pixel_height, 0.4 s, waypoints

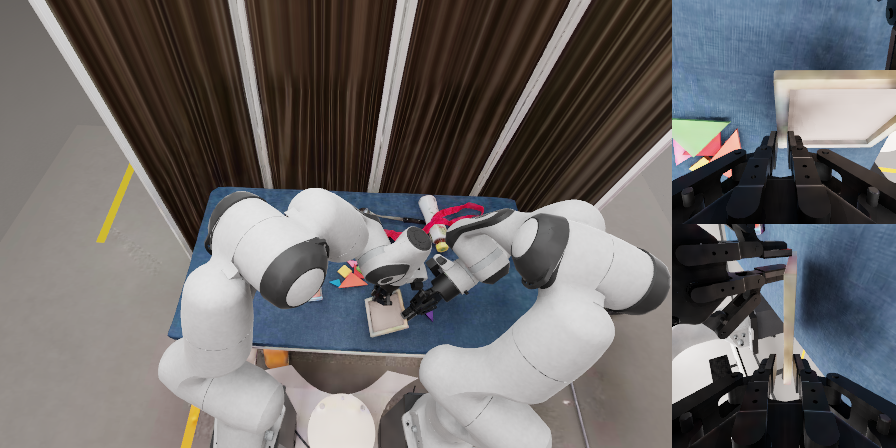R 235 1028 380, -78 43 -46, 46 89 6, 18. L 147 1054 450, -21 98 -2, 11 0 -99, 10. Camera 1111, 2 83 56, 100 -2 0

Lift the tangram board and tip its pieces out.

R429299113510502485510 L376296055498499506490
